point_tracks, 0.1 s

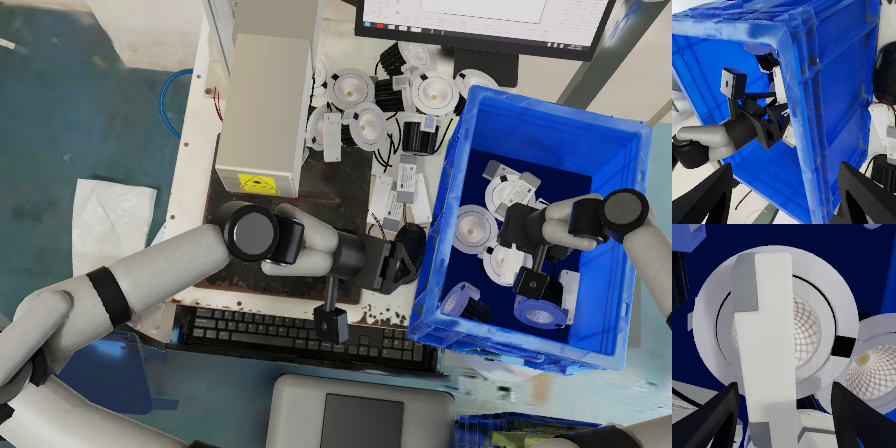R 301 30 1189, -20 22 95, -95 -30 -13, 50. L 75 59 958, 66 19 73, -71 -17 69, 58. Camera 1247, 0 -27 -96
0: (549.9, 226.0, 1.074)
1: (534.1, 247.9, 1.193)
2: (496.1, 235.5, 1.184)
10: (332.8, 253.2, 0.871)
11: (370.2, 261.7, 0.985)
12: (414.2, 273.9, 0.931)

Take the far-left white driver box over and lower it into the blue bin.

0: (559.9, 217.4, 1.031)
1: (542.8, 240.7, 1.150)
2: (503.1, 227.8, 1.142)
10: (332.3, 254.0, 0.873)
11: (369.7, 263.1, 0.987)
12: (413.8, 275.3, 0.933)
